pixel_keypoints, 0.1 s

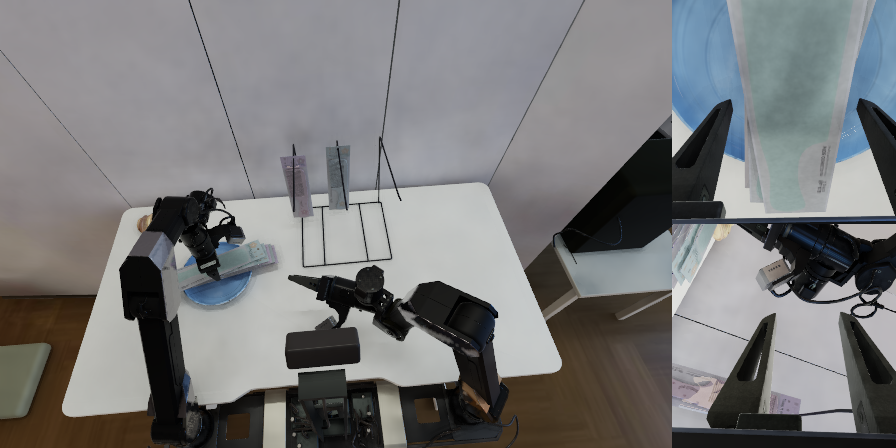R -89 124 803, -96 -23 18, -15 -13 -98, 40. L -328 109 944, 2 55 83, 43 75 -51, 82. Camera 903, -2 -56 -83

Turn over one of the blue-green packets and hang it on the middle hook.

R510601499464580503456580494 L363527501383586498374536503
